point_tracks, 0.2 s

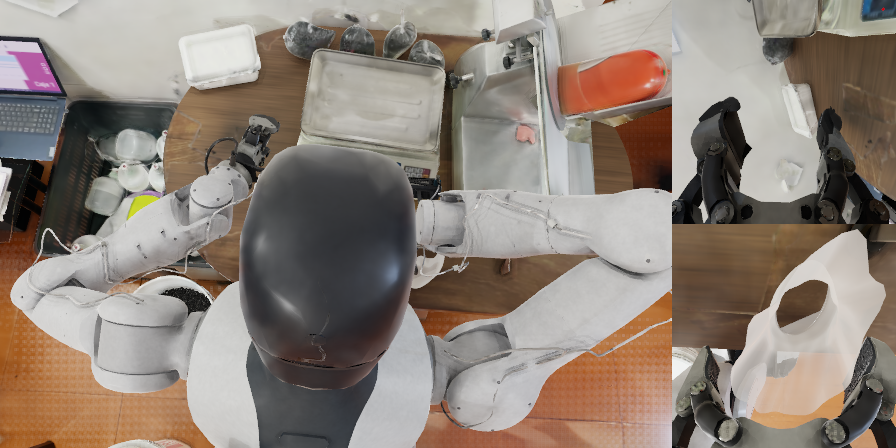R 184 42 1106, -2 16 99, 100 4 2, 120. L -149 -190 1086, 31 -65 69, -18 68 71, 67. Camera 1198, 1 -30 -95
0: (432.6, 235.9, 0.987)
1: (388.7, 242.0, 1.105)
2: (453.0, 244.7, 1.107)
10: (241.3, 166.8, 1.003)
11: (264.6, 150.6, 1.117)
12: (268.0, 118.0, 1.055)

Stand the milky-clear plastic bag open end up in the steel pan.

0: (434.9, 235.2, 0.988)
1: (391.5, 240.5, 1.106)
2: (455.9, 244.2, 1.107)
10: (241.4, 166.7, 1.003)
11: (264.6, 150.4, 1.117)
12: (268.1, 118.0, 1.055)
